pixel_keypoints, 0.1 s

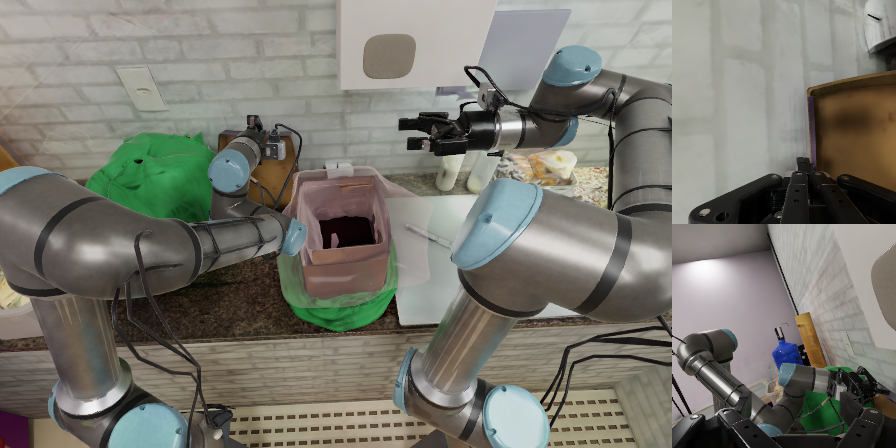R 127 -172 766, -100 5 -2, -4 -58 81, 87. L -199 -241 1061, 4 -45 89, -2 89 46, 2. Camera 981, 0 -56 -83

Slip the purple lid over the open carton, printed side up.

R627362500571383503561351497 L413374469424359470423351474
